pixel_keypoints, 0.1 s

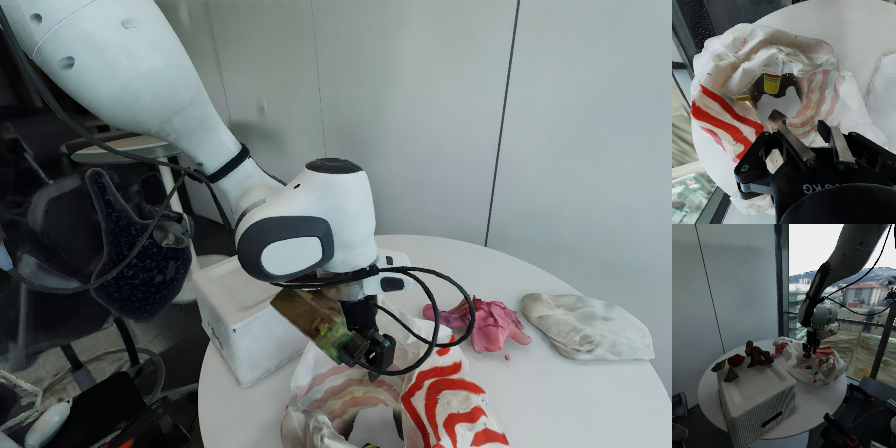R 41 234 548, 12 89 44, -65 -26 71, 59. Camera 605, -8 -90 -43

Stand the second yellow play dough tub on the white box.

R507682431539786438506731457
